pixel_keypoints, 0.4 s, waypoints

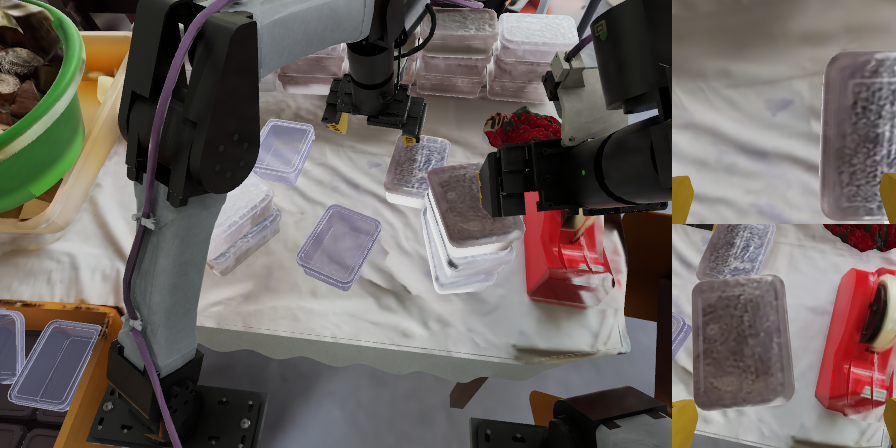R 217 -40 442, 1 1 100, 100 -7 -1, 93. L 62 -146 674, 12 38 92, 96 21 -21, 92. Camera 566, -5 -58 -81

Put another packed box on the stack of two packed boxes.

R784417500652448500764436500 L573274459607370462532351465
